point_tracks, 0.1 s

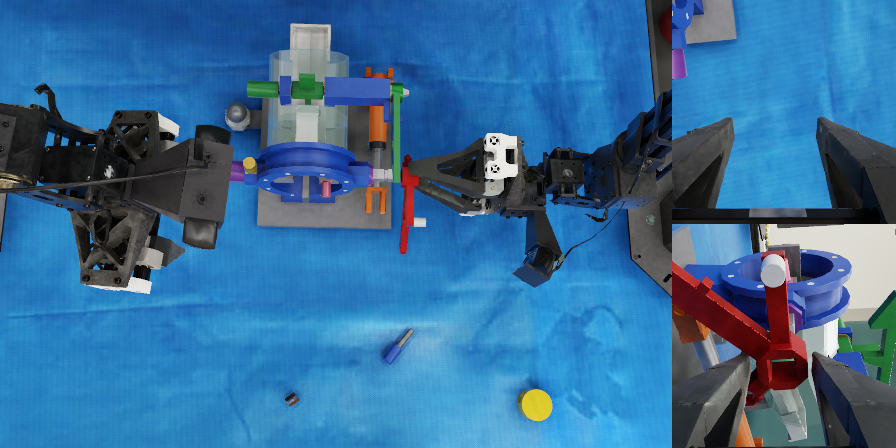R 90 -54 737, -100 -2 0, 1 -25 -97, 29. L -148 0 627, 31 25 92, -11 97 -23, 39. Camera 809, 2 -21 -98
0: (524.8, 178.2, 0.737)
1: (414.4, 182.7, 0.760)
2: (419.9, 168.4, 0.713)
10: (99.6, 186.1, 0.517)
11: (174.8, 254.6, 0.621)
12: (185.1, 194.7, 0.634)

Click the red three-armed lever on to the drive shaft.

0: (521.2, 178.6, 0.737)
1: (412.5, 179.3, 0.745)
2: (414.8, 173.4, 0.726)
10: (99.6, 185.8, 0.517)
11: (174.7, 254.5, 0.620)
12: (185.0, 194.4, 0.634)
